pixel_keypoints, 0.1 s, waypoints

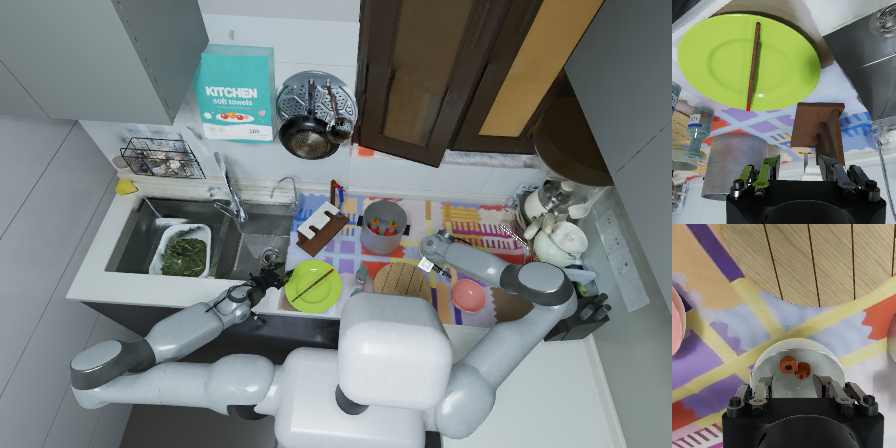R 391 120 1414, 24 14 96, -82 -50 28, 45. L -173 156 1284, 46 -27 85, -82 -49 29, 45. Camera 1349, 2 -52 -85

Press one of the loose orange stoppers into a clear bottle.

R600542504607552502590537504 L432583500445556501461572498
